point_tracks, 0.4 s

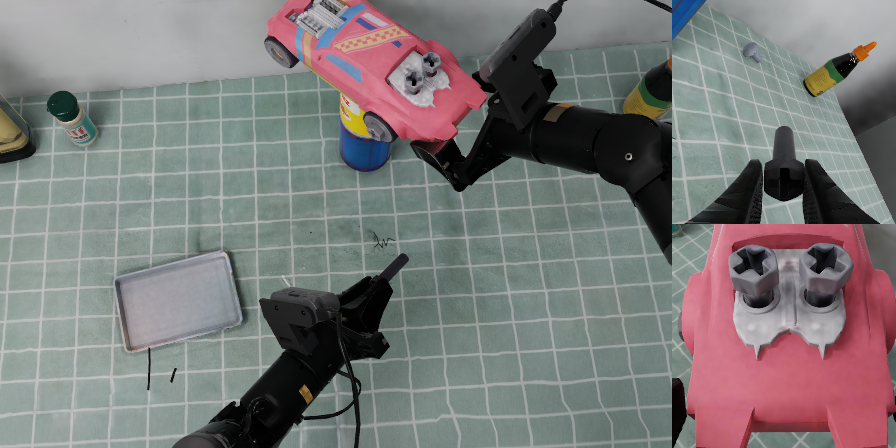R 125 -115 780, -58 -24 78, 65 -72 26, 99. L 42 75 830, 62 -62 48, 63 4 -77, 18. Camera 953, 0 -32 -95
0: (545.2, 131.8, 0.687)
1: (419.3, 154.1, 0.765)
2: (487.9, 77.3, 0.796)
10: (304.9, 367.2, 0.773)
11: (385.0, 292.7, 0.816)
12: (362.4, 289.2, 0.845)

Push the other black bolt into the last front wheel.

0: (540.5, 129.8, 0.689)
1: (415.0, 150.7, 0.767)
2: (484.4, 73.2, 0.796)
10: (304.9, 367.3, 0.773)
11: (381.3, 292.2, 0.820)
12: (365.9, 289.8, 0.840)
